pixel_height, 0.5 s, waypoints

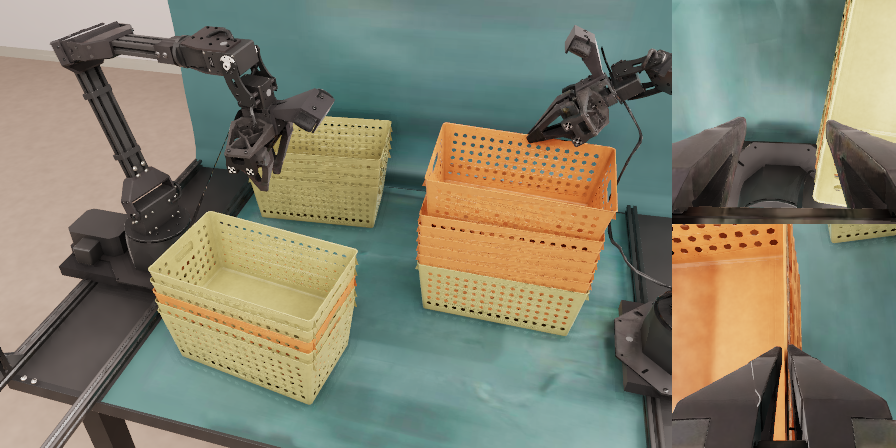R 309 507 904, -77 61 19, 30 7 95, 2. L -122 527 831, 10 99 7, -33 10 -94, 42. Camera 807, -2 60 80, 100 4 0

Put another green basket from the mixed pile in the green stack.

R525163243492500501498 L257200279502505504501
